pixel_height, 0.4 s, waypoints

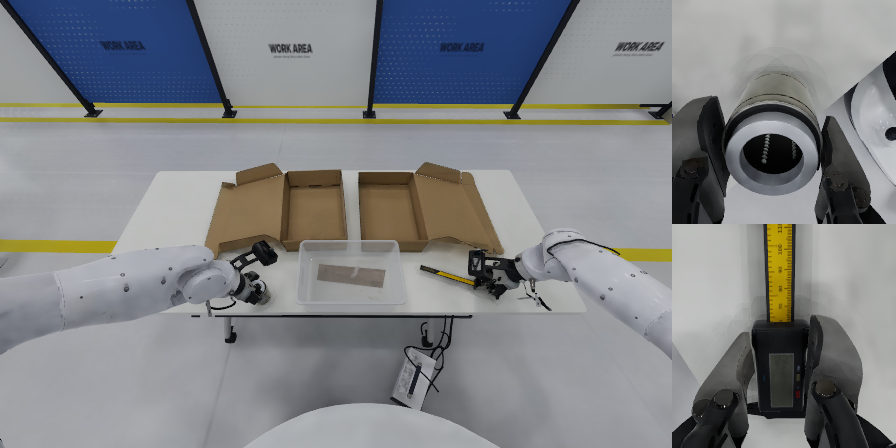R 421 743 319, -33 94 11, 32 0 95, 33. L -222 707 285, 24 94 24, 69 0 -72, 56. Camera 772, -1 81 59, 100 1 0

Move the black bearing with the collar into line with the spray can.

R478286014500500500467 L259291065500500500459
